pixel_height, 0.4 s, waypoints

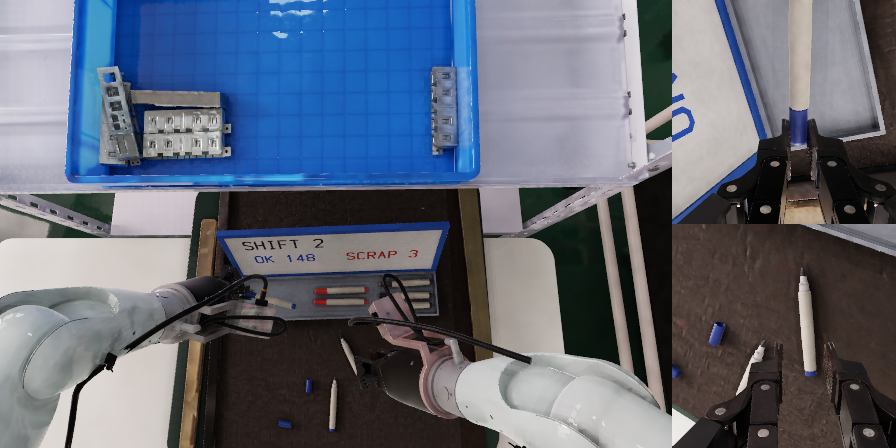R 17 743 -64, -39 92 4, 87 36 34, 23. L -198 760 45, 17 97 17, -23 20 -95, 10. Camera 871, -4 97 22, 100 5 0

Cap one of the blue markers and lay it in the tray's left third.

R368361117507496493501 L250292103494472507490
